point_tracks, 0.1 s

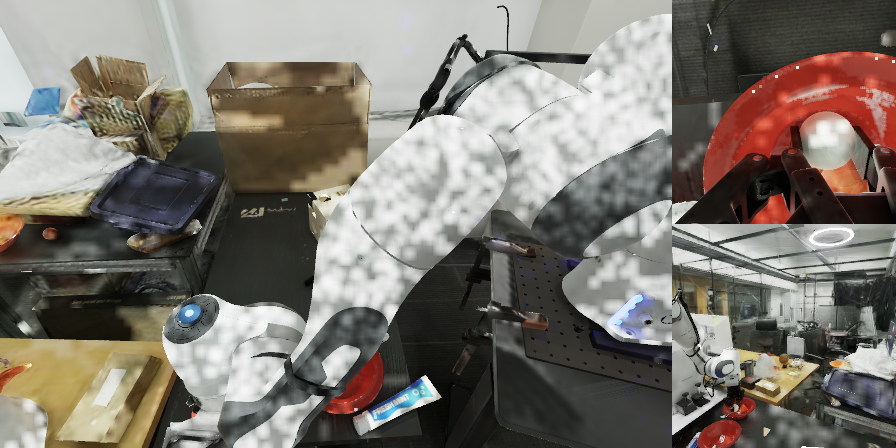R -174 375 642, 1 77 64, -100 -2 4, 39. Camera 725, 0 -78 -63
0: (229.5, 395.3, 0.565)
1: (258.5, 424.7, 0.641)
2: (227.5, 423.4, 0.643)

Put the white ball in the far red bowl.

0: (225.4, 393.7, 0.565)
1: (244.3, 423.9, 0.640)
2: (233.7, 423.5, 0.641)
